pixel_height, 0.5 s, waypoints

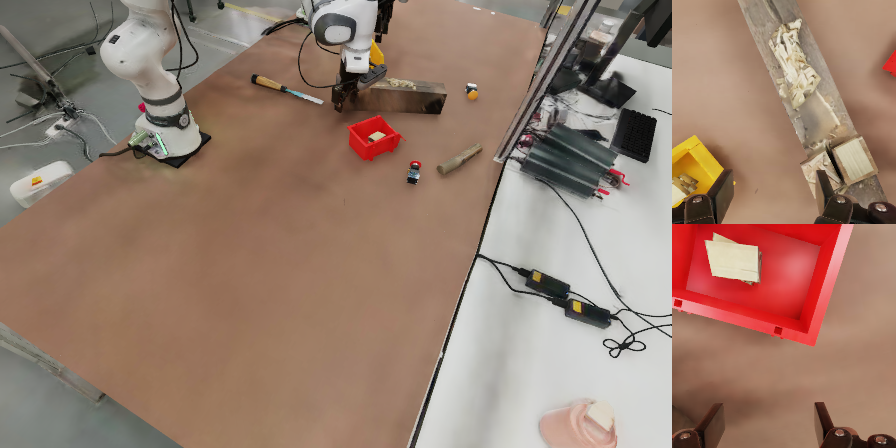R 82 750 1060, -5 100 4, -65 0 -76, 68. L 201 628 1299, 9 100 -3, -39 1 -92, 62. Camera 870, 5 80 60, 100 -6 0

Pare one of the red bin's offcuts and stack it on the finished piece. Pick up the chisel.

R381122107488518488499 L339055177490498477499
